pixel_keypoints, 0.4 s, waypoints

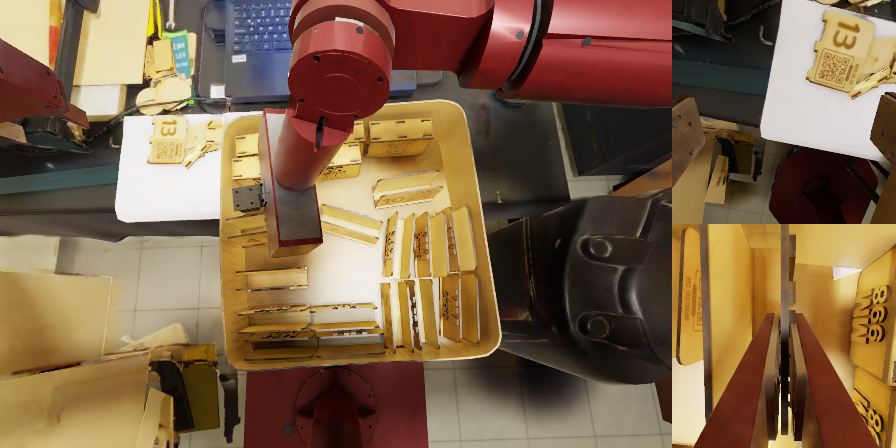R -86 -15 441, -31 24 92, -15 -97 21, 2. L -373 -128 412, -6 1 100, 97 -26 6, 74. Base. Head 0 78. Camera 558, 0 -21 -98

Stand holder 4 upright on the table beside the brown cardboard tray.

R447383232431468306429446306 L120290500249339500176365500 B500500500 E500500
